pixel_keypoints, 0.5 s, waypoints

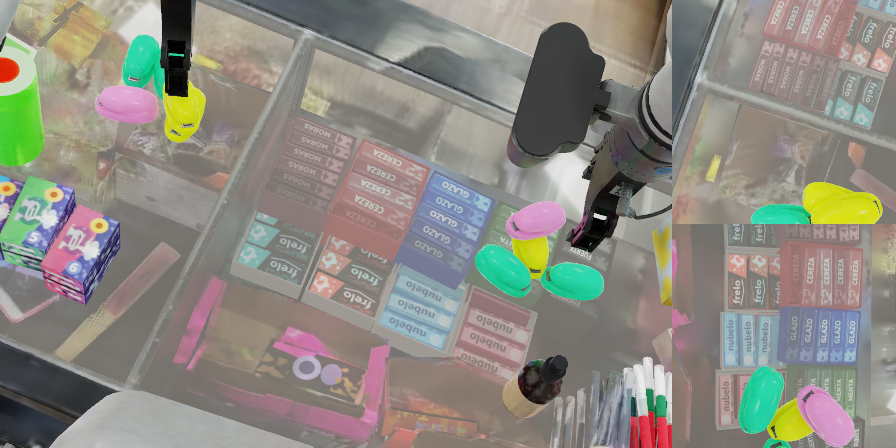R 223 -17 778, -2 28 96, 30 -91 27, 57. L -138 -147 783, -15 37 92, -1 93 -38, 51. Camera 709, 19 -50 -85

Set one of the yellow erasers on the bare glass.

R778367514736513506739403511 L349133503329296500366216502
